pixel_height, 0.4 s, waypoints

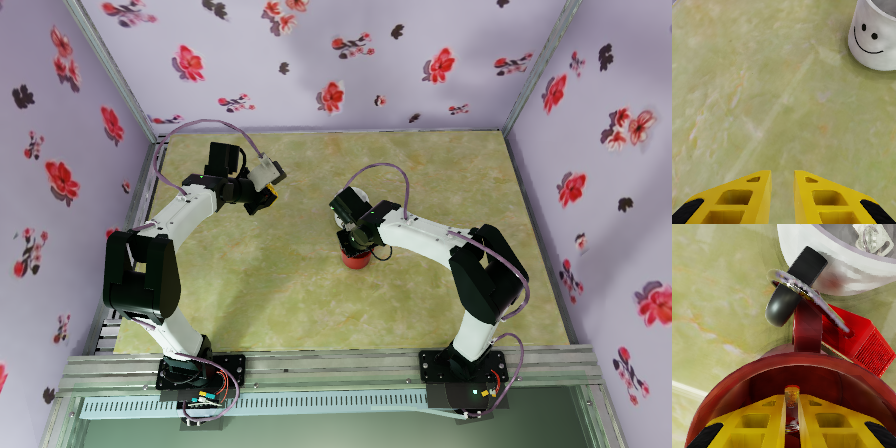R 44 883 459, -14 94 31, 92 1 38, 6. L -170 813 571, 51 73 46, 55 13 -82, 11. Camera 947, 0 86 51, 100 0 0

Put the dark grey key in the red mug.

R355244060499499499494 L271193133500500500501
